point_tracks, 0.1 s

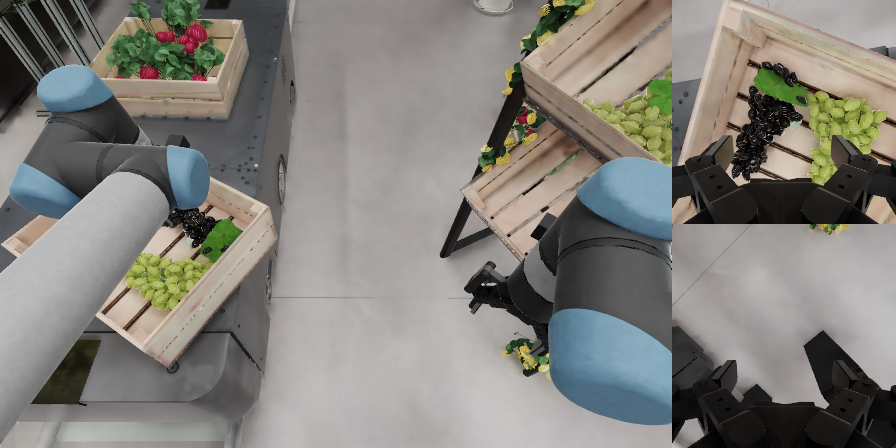R 242 148 521, 0 59 81, 75 53 -39, 85. L -322 -42 728, 8 47 88, -15 88 -45, 85. Camera 800, 0 -57 -82
0: (543.9, 290.0, 0.425)
1: (472.2, 304.7, 0.542)
2: (540.5, 351.9, 0.501)
10: (142.2, 166.7, 0.622)
11: (165.5, 226.1, 0.704)
12: (184.0, 181.3, 0.751)

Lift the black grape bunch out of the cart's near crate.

0: (543.9, 290.0, 0.425)
1: (472.2, 304.7, 0.542)
2: (540.5, 352.0, 0.501)
10: (136.0, 162.8, 0.678)
11: (154.7, 216.2, 0.765)
12: (180.3, 176.2, 0.805)
